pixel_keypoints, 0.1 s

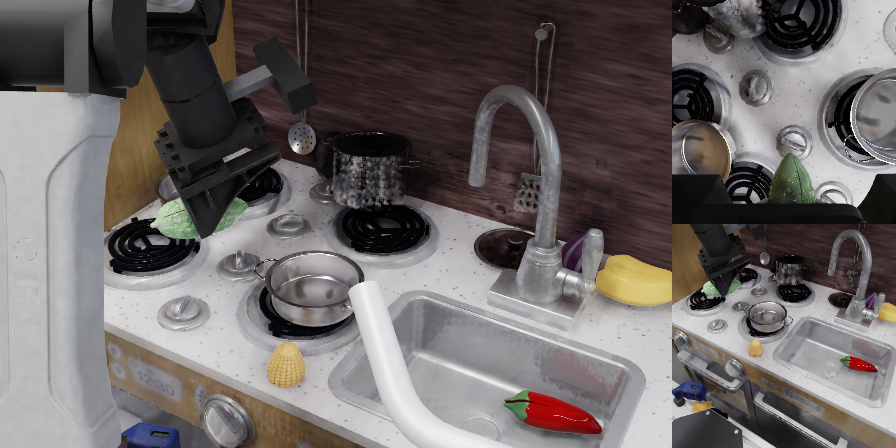R -140 -10 836, 21 67 71, 41 60 -69, 39. Camera 584, 0 -85 -53

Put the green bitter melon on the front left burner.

R291332519333451506339468540
